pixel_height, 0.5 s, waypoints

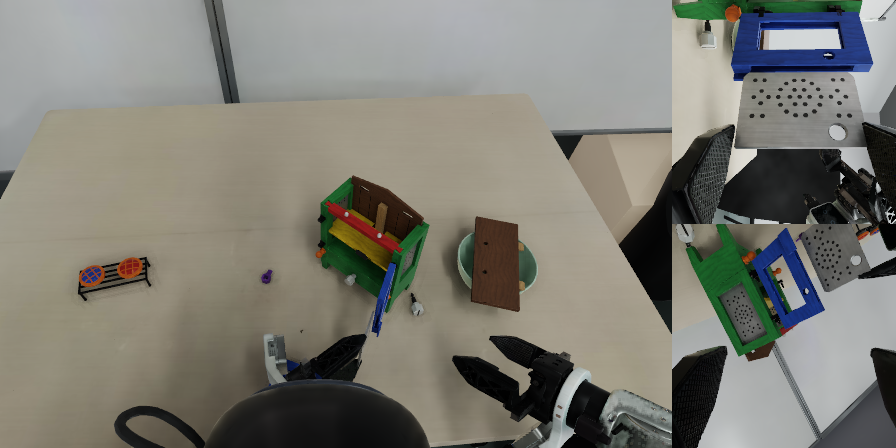R 183 490 209, -66 38 64, -74 -46 -49, 80. L 39 557 234, 76 2 65, 2 -100 1, 72. Camera 671, 2 78 63, 100 -2 0

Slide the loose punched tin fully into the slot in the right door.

R483350181499501501501 L358353117500502498459
